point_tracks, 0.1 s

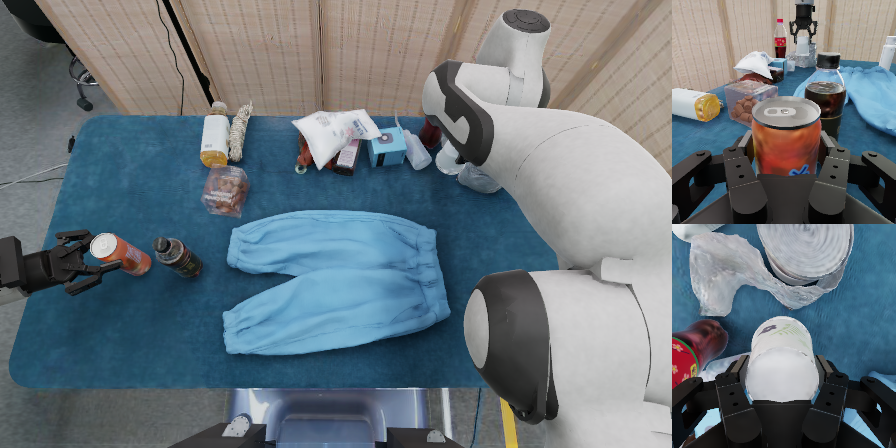R 281 -178 836, 0 38 93, 16 91 -37, 58. L -475 57 762, 88 -28 38, 41 85 -33, 53. Camera 847, 0 -37 -93
0: (475.8, 113.0, 0.725)
1: (452.5, 133.5, 0.850)
2: (462.1, 161.6, 0.821)
10: (43.9, 269.8, 0.717)
11: (114.9, 266.4, 0.750)
12: (107.8, 236.2, 0.774)

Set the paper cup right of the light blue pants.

0: (475.6, 113.3, 0.724)
1: (452.2, 133.8, 0.850)
2: (461.8, 161.8, 0.821)
10: (44.7, 270.2, 0.717)
11: (113.8, 258.6, 0.757)
12: (110.7, 244.9, 0.768)
